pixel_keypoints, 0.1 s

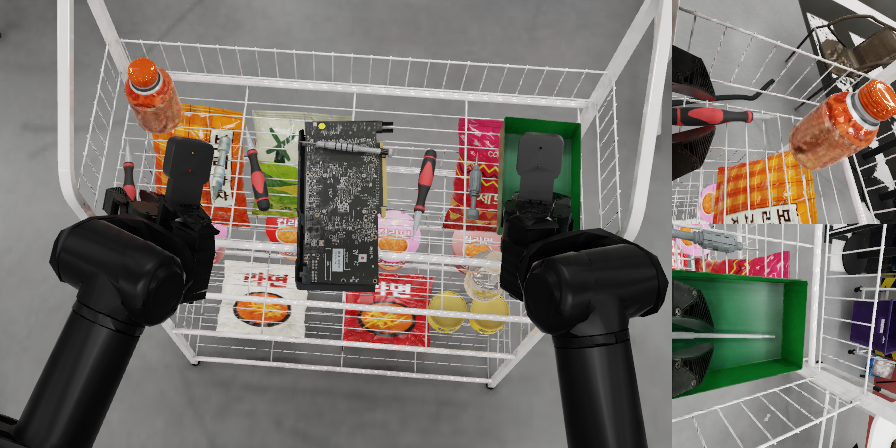R 279 -35 1142, 29 -29 91, 96 11 -26, 12. L -274 -39 1141, -44 -33 84, 86 10 50, 24. Camera 1090, 0 -35 -94

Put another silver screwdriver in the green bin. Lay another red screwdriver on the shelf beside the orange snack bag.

R706484470698442473726447471 L318487472312446475276440473
